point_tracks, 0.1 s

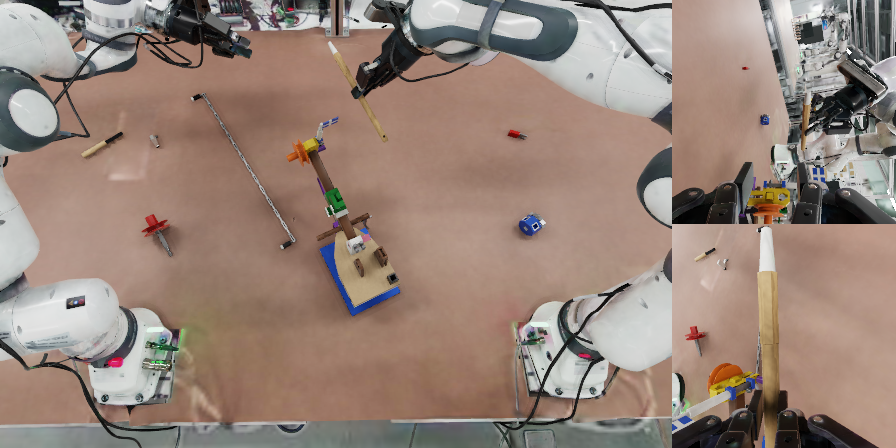R 55 -296 895, -57 39 72, 67 -29 68, 13. L -214 -415 939, 94 35 6, 11 -13 -99, 37. Camera 1042, -1 -34 -94
0: (396.8, 55.2, 0.808)
1: (355.9, 93.0, 0.883)
2: (365.2, 92.0, 0.906)
10: (196.5, 29.0, 0.932)
11: (243.8, 41.3, 0.911)
12: (246.5, 54.8, 0.967)

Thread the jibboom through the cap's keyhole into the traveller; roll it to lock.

0: (373.5, 49.1, 0.840)
1: (336.2, 85.0, 0.917)
2: (341.9, 84.8, 0.931)
10: (196.3, 29.1, 0.932)
11: (243.7, 41.3, 0.912)
12: (246.4, 54.6, 0.967)
